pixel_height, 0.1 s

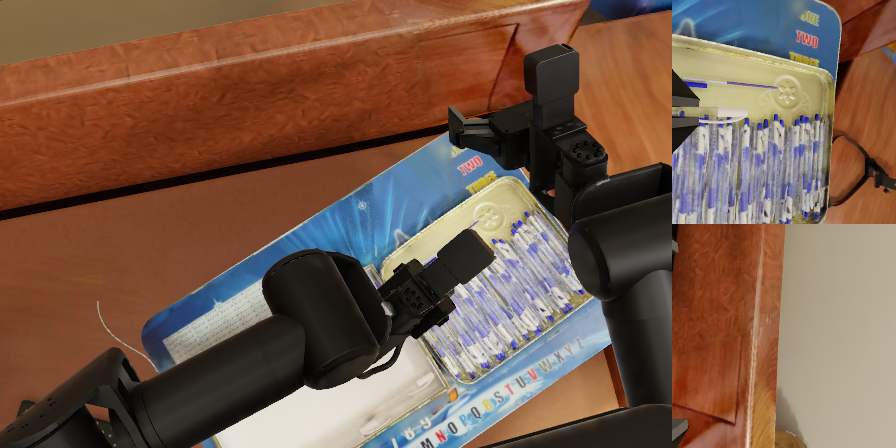R 193 747 342, -29 59 75, 94 1 35, 107. L 141 858 120, 44 83 35, 62 0 -78, 8. Camera 934, 0 97 23, 100 0 0

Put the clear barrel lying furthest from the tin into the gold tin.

L455261074500502500492
